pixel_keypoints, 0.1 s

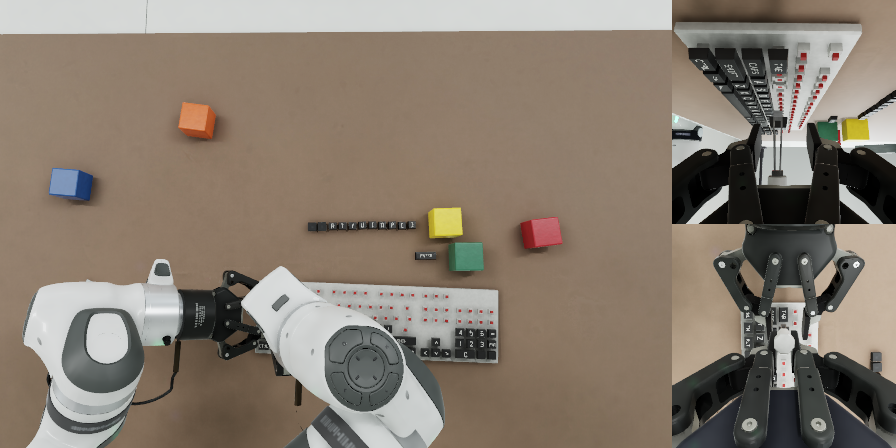R -92 148 707, -34 9 94, 4 -99 11, 15. L -103 151 776, 82 10 56, 4 -99 12, 41. Camera 867, 0 -11 -99

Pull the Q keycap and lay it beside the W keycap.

R461659500440654501441634499 L369639502439608503437668502
